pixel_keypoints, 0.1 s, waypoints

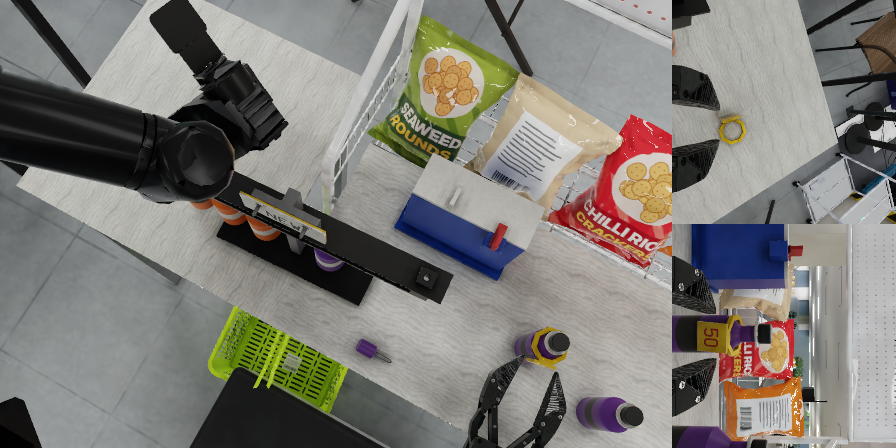R 278 200 860, 48 -86 19, 88 46 -13, 49. L -164 -185 885, -27 -26 93, 79 -61 7, 33. Camera 975, 0 -26 -96

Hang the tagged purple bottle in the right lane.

R657847498670708497719747496 L395314500399290500372320500
